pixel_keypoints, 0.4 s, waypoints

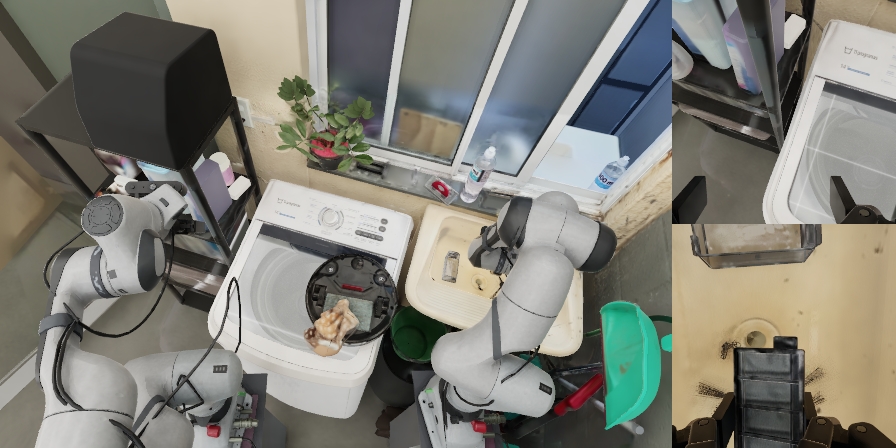R 591 153 1452, 11 43 89, 34 -86 38, 49. L -392 13 987, -2 7 100, 100 -1 2, 88. Camera 1438, 1 -53 -85

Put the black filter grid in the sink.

R662551545654571548655562537 L326503500370507500324508500
